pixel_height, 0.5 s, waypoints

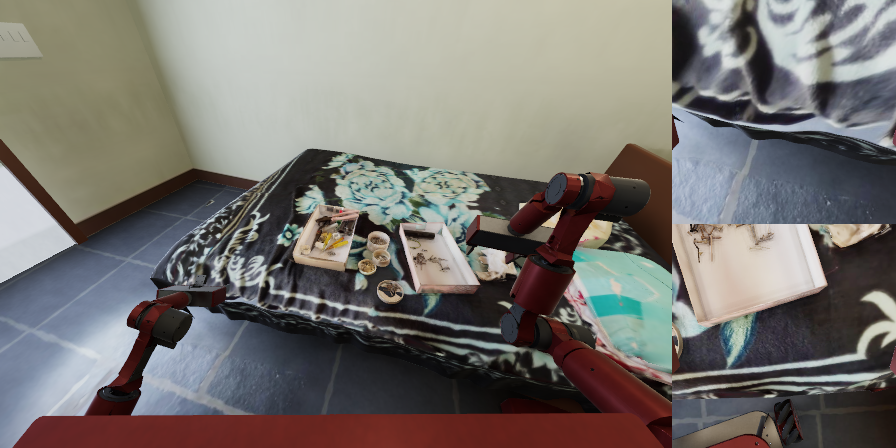R 425 453 453, 14 91 38, 94 0 -34, 92. L -421 649 486, -2 67 74, 100 3 -1, 92. Base. Camera 720, 0 61 79, 100 0 0

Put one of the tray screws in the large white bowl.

R488254268 L212288071 B524506513
